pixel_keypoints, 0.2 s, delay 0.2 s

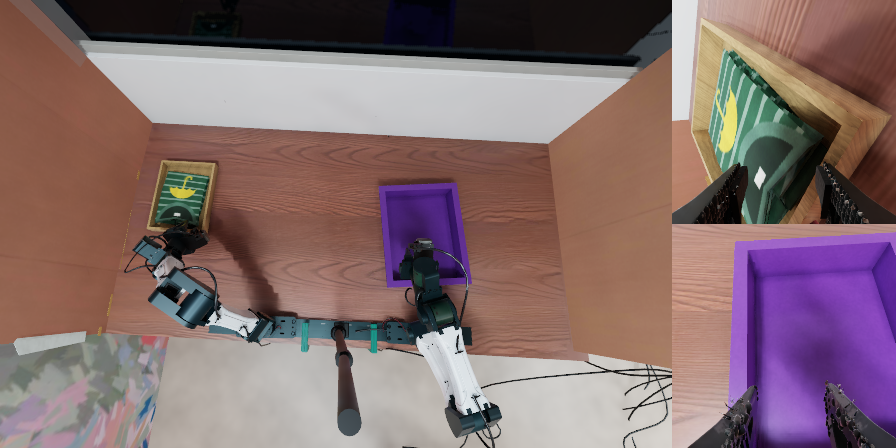R 240 86 976, 2 -56 83, 100 2 -1, 37. L -528 13 1133, 2 -61 79, 27 77 58, 37. Camera 1164, 0 -26 -97

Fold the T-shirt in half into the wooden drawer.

R585582500567541500588542500 L345557415364529426353507416
